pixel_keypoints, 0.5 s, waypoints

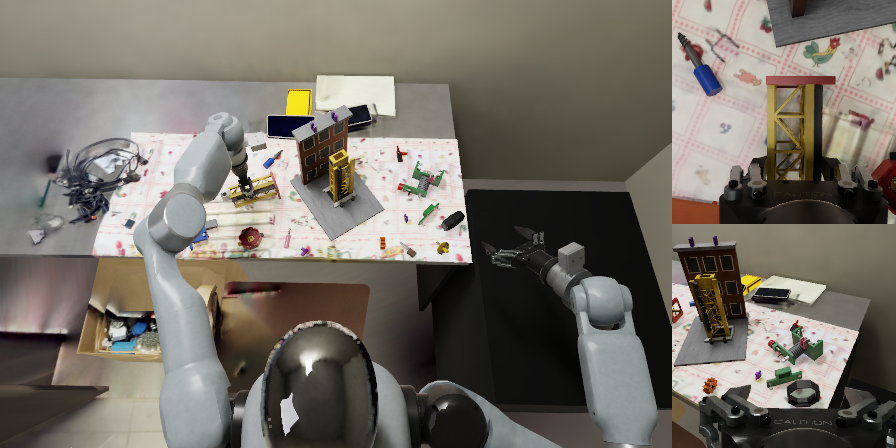R 409 26 1063, -35 -43 83, 91 -37 20, 101. L -274 -107 1329, 2 42 91, 36 85 -39, 56. Camera 1221, 0 -43 -90

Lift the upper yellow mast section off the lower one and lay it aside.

L404421502414457508412444496
